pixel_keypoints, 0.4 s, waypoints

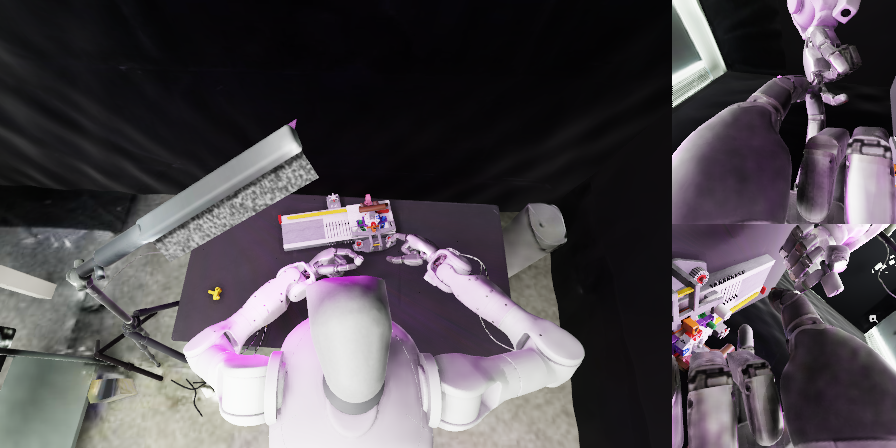R 179 94 1210, -78 28 56, -8 84 -53, 36, tips -46 -73 199, -45 -119 199, -26 -79 97, -5 -80 91, 14 -85 82. L 66 126 1172, 92 12 -38, 39 -49 78, 5, tips -37 94 188, -38 107 188, -22 83 95, -3 85 90, 15 90 78. Camera 1301, -1 -40 -91

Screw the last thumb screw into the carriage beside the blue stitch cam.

R586529500553529502553555498t500500500i500500500r500500500 L474537502507550498504552504t500500500m500500500
